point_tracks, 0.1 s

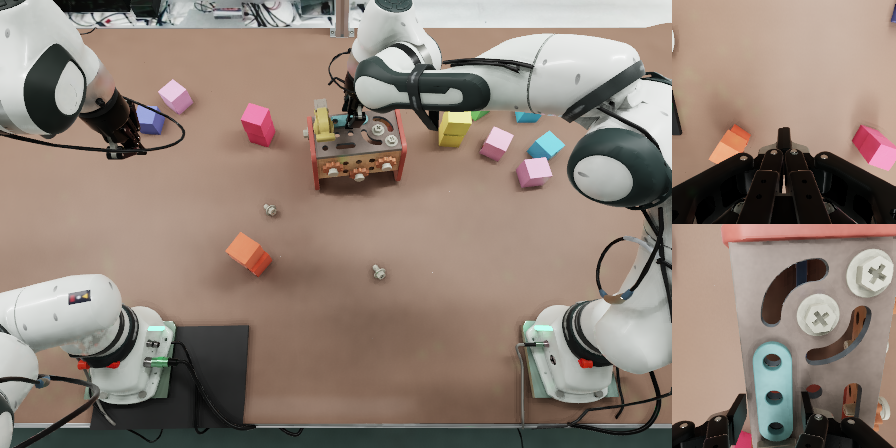R 30 -274 1028, -20 35 91, 11 94 -33, 51. L -393 -148 801, 0 35 94, -1 -94 35, 1. Camera 1040, 0 -35 -94
0: (359.7, 86.3, 0.918)
1: (346.1, 105.8, 1.040)
2: (349.5, 129.2, 1.016)
10: (107.3, 113.5, 0.688)
11: (140.3, 145.4, 0.804)
12: (138.7, 154.4, 0.797)

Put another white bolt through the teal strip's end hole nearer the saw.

0: (360.4, 86.3, 0.916)
1: (346.7, 106.0, 1.038)
2: (350.1, 129.2, 1.014)
10: (107.4, 113.3, 0.689)
11: (140.4, 145.4, 0.804)
12: (138.8, 154.2, 0.798)
